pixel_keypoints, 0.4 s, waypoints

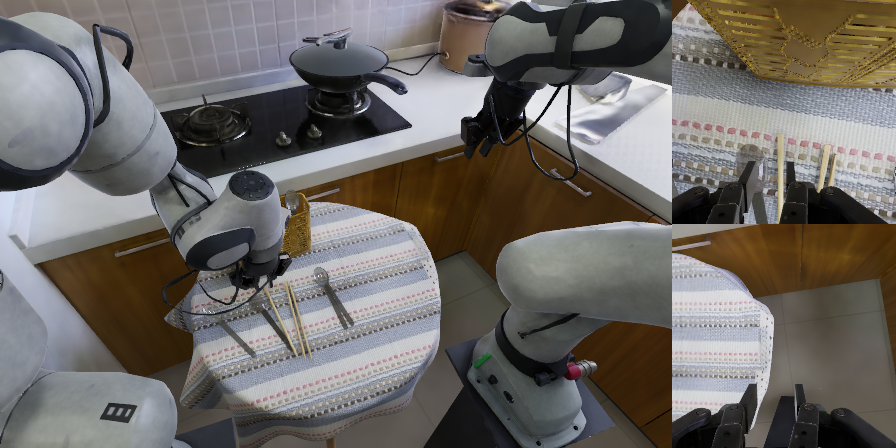R 301 -155 812, -12 59 80, 95 -18 27, 35. L -168 139 878, -9 57 82, 88 -33 33, 28. Camera 791, 0 -68 -73

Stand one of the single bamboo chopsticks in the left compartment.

R666321500630394501649389499 L426553507442583508419597506
